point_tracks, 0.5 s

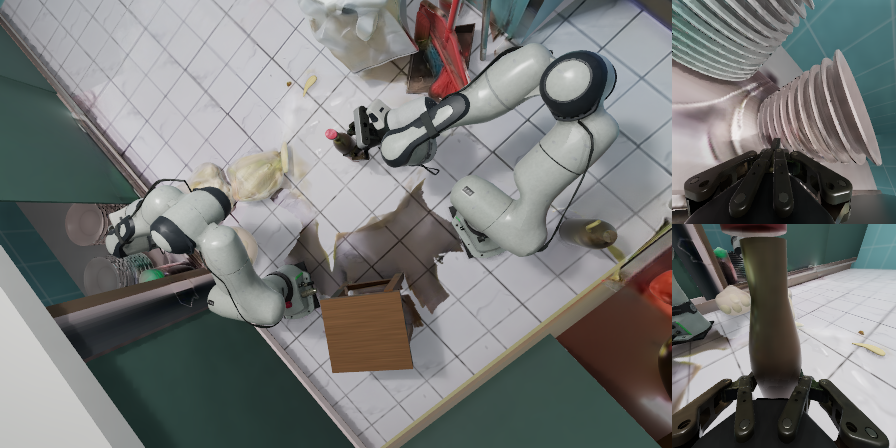R 33 -272 1171, -66 11 75, -9 -99 6, 60. L -848 -15 1382, -65 9 76, -72 -39 -57, 0. Camera 1289, -27 4 -96
0: (370.9, 135.7, 1.081)
1: (346.7, 157.3, 1.169)
2: (344.5, 134.8, 1.173)
10: (135.6, 217.2, 1.291)
11: (127.2, 219.2, 1.376)
12: (132.6, 221.2, 1.387)

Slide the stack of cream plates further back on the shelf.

0: (370.4, 131.3, 1.090)
1: (344.4, 145.2, 1.176)
2: (343.6, 133.5, 1.176)
10: (135.3, 217.2, 1.294)
11: (126.4, 219.6, 1.378)
12: (132.7, 222.0, 1.391)
